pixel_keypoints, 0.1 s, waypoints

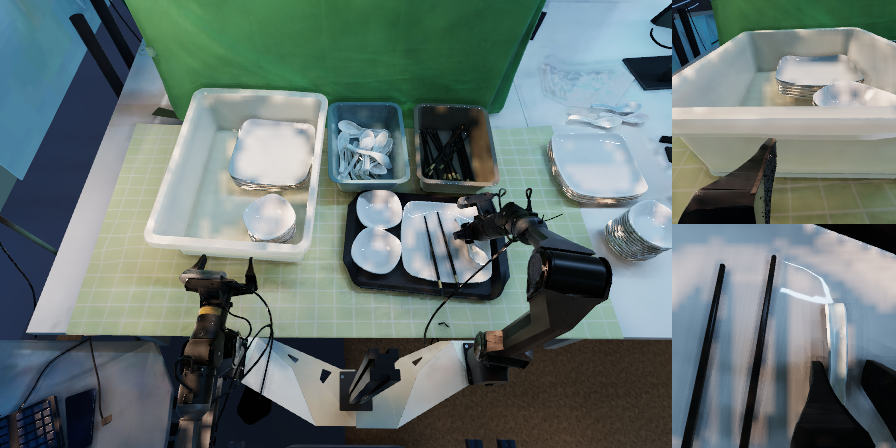R 364 25 1003, -10 16 98, 97 -22 13, 35. L -249 86 845, 3 -74 67, 100 6 3, 100. Camera 925, 0 -47 -88

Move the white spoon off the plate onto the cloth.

R652507502627519503634517499
